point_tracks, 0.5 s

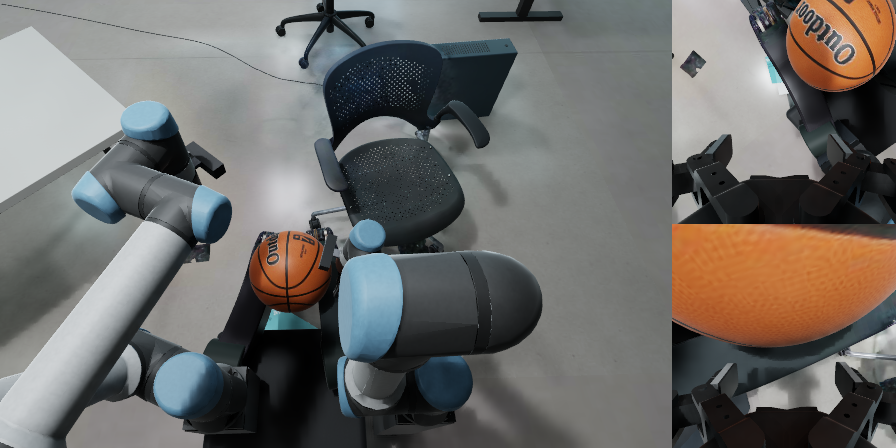R 12 154 1085, -21 45 87, 22 -84 49, 85. L -303 -7 841, -3 54 84, 77 55 -33, 85. Camera 1622, 0 -51 -86
0: (350.5, 263.0, 0.980)
1: (336.3, 295.7, 1.059)
2: (344.2, 261.9, 1.110)
10: (181.3, 187.1, 0.740)
11: (214.2, 234.4, 0.823)
12: (183.4, 208.2, 0.858)

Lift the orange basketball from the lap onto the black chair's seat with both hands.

0: (349.5, 266.0, 0.981)
1: (336.0, 298.9, 1.058)
2: (342.7, 264.8, 1.110)
10: (181.3, 187.1, 0.740)
11: (214.2, 234.4, 0.823)
12: (183.4, 208.3, 0.858)
